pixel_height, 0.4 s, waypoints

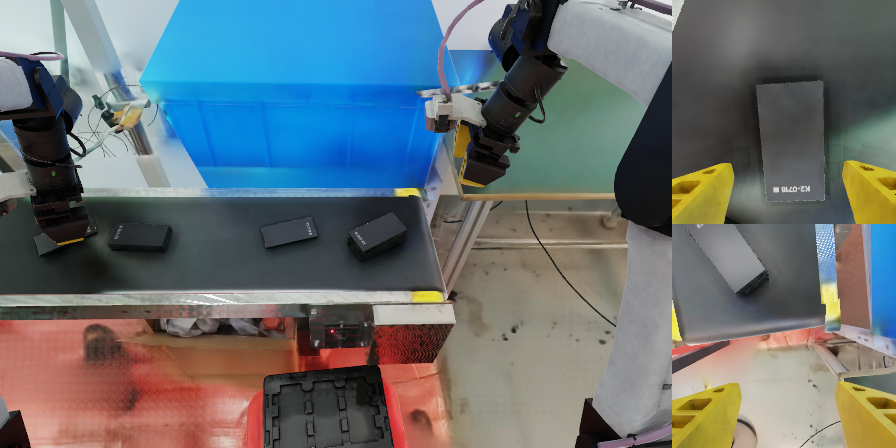R 210 446 480, -30 95 0, 7 2 100, 59. L -428 542 427, -21 96 -16, -54 2 84, 68. Camera 577, 2 78 62, 100 -3 0

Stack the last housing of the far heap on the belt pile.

R463164131500500500499 L068227021503496501501
